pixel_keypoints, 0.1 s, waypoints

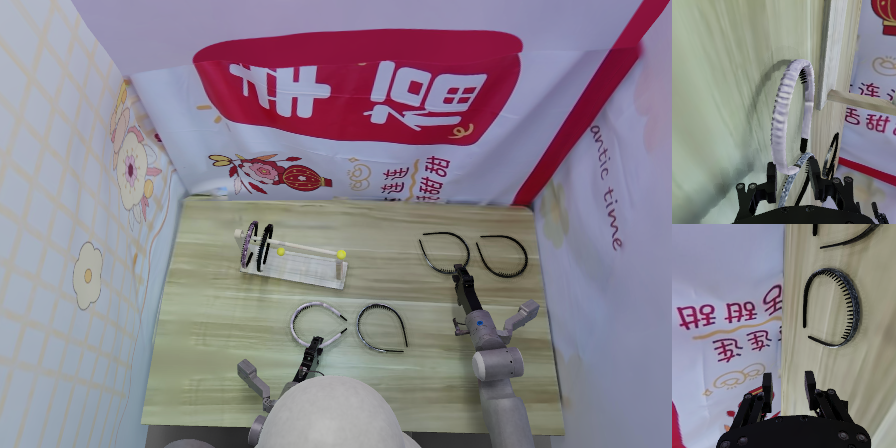R 296 123 1183, -11 -62 77, 5 77 63, 31. L -45 301 1196, 32 -50 81, 7 -84 -54, 30. Camera 1258, 0 -42 -91

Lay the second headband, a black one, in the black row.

R638632500623565500621587500 L461747496481679495480703498
